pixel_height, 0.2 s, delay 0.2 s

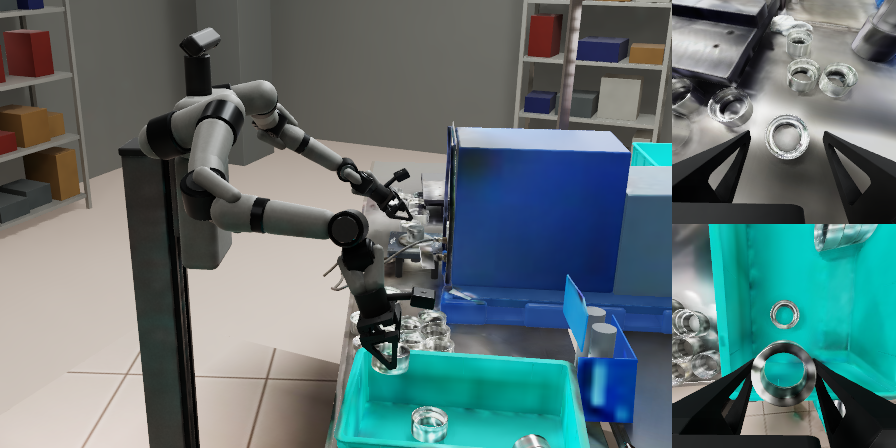R 102 705 1240, 34 94 -7, -14 -3 -99, 68. L 219 801 2292, 78 62 11, 14 0 -99, 88. Camera 869, 0 34 94, 100 0 0

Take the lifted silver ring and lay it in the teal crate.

R392364140503500507482 L409214064501501499501
